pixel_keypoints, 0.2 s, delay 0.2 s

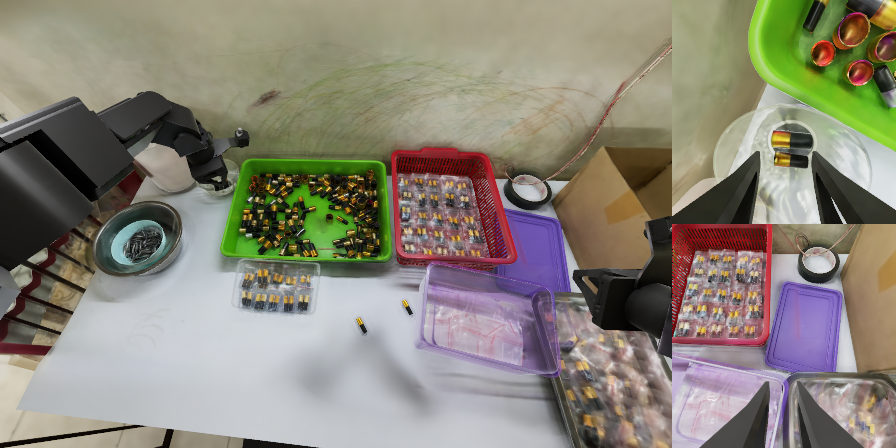R 367 77 435, 3 -20 98, 100 3 -2, 20. L -280 -115 715, 5 37 93, 41 84 -35, 40. Base. Camera 593, 0 -50 -86

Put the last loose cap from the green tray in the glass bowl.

R840642500734578500766580500 L352369458379432465374406463 B500500500
